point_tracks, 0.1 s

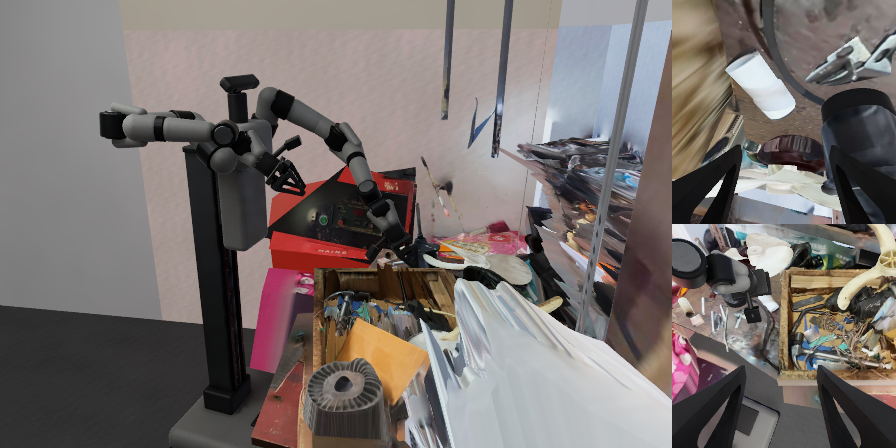R -93 -94 1330, 79 57 23, 3 34 -94, 58. L 229 115 1516, 50 83 27, -15 -22 96, 73. Camera 745, 0 -94 -34
0: (264.3, 162.1, 1.302)
1: (301.7, 185.0, 1.367)
2: (300.8, 193.0, 1.294)
10: (392.7, 229.4, 1.484)
11: (406.6, 257.5, 1.561)
12: (415.7, 266.5, 1.471)

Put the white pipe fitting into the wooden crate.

0: (264.3, 162.1, 1.302)
1: (301.7, 185.0, 1.368)
2: (300.8, 193.1, 1.293)
10: (396.2, 237.4, 1.484)
11: (409.9, 265.6, 1.559)
12: (418.9, 274.7, 1.470)
